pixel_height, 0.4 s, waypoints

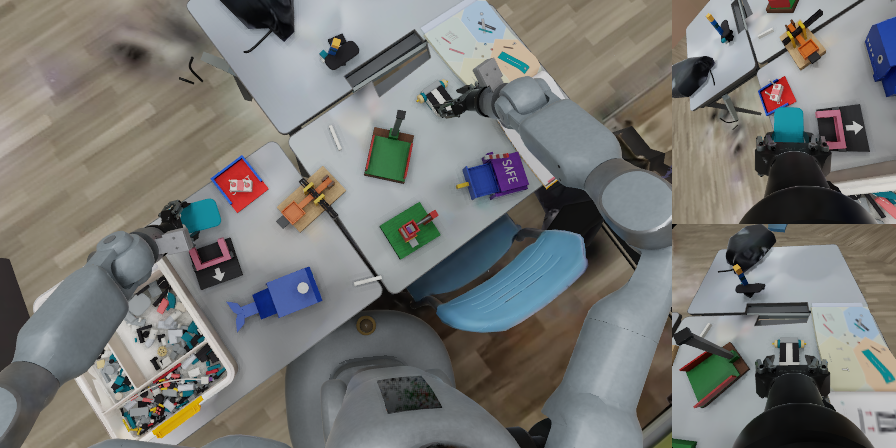R 282 1111 484, -28 87 40, 82 0 57, 74. L -342 1092 175, 12 90 41, 25 37 -90, 68. Camera 1165, 0 99 15, 100 0 0

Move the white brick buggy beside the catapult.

R446099053500500500501 L193217073496533512460
